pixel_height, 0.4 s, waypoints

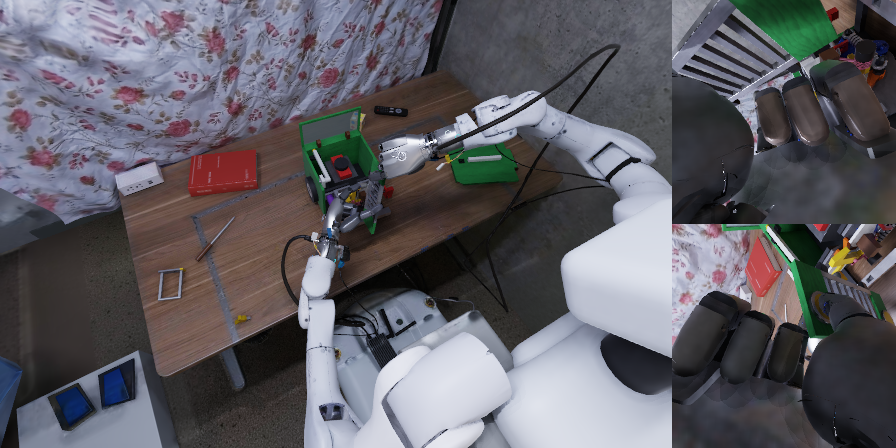R 114 668 549, -30 77 57, 95 23 20, 9, tips -57 -152 228, -58 -170 226, -25 -142 141, -5 -144 132, 11 -151 128. L 98 752 521, 95 -1 31, -28 36 89, 91, tips -83 113 215, -89 222 218, -35 149 126, -22 154 116, -3 163 109. Camera 963, 0 86 51, 100 0 0

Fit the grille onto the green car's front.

R381173295500500500491t500500500l500500500 L366202210500500500502t500500500i500500500
